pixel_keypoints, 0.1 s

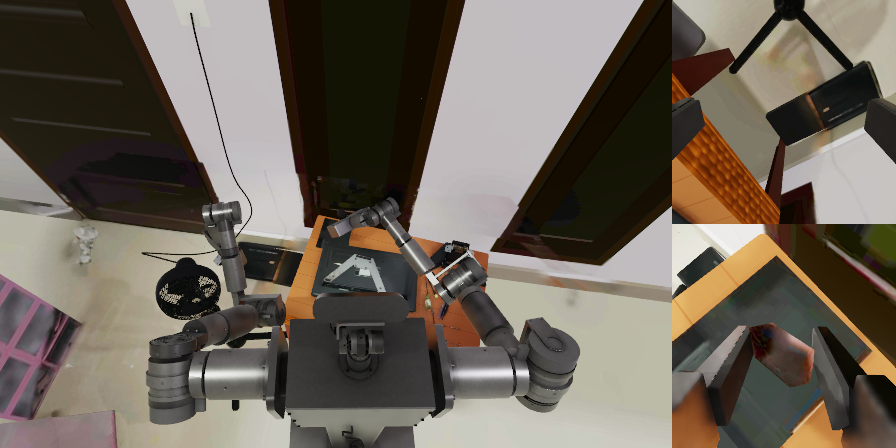R 14 3 1563, -33 7 94, 83 -45 32, 30. L -359 137 1423, 4 55 84, -73 -56 39, 80. Camera 1380, -2 -54 -84

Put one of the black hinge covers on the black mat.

R504502494489507496498501493 L390532500
